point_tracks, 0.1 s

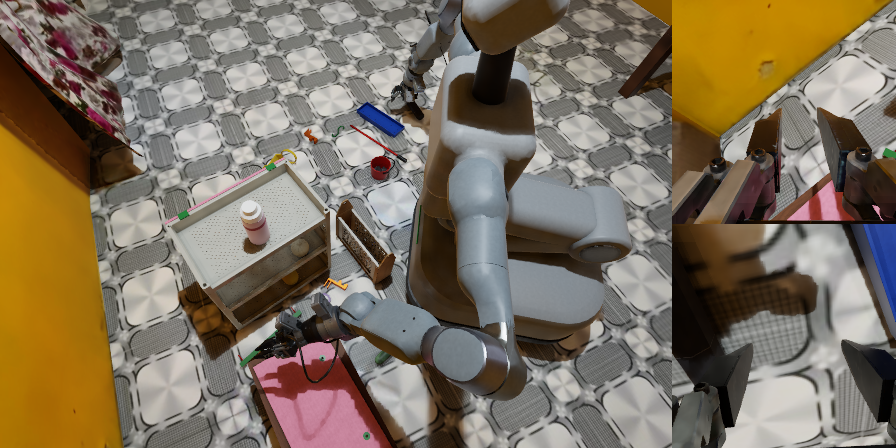R 300 -603 1840, -18 23 96, -95 20 -22, 60. L -202 333 978, -88 41 23, -1 -51 86, 23. Camera 1366, 0 -50 -87
0: (406.5, 85.9, 1.725)
1: (405.2, 99.2, 1.849)
2: (390.1, 101.2, 1.831)
10: (297.8, 336.7, 0.950)
11: (259.4, 346.1, 0.996)
12: (256.7, 359.5, 0.959)

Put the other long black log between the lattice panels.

0: (422.3, 81.2, 1.726)
1: (421.7, 94.7, 1.848)
2: (406.9, 98.8, 1.833)
10: (297.8, 336.6, 0.950)
11: (259.4, 345.9, 0.997)
12: (256.6, 359.7, 0.959)
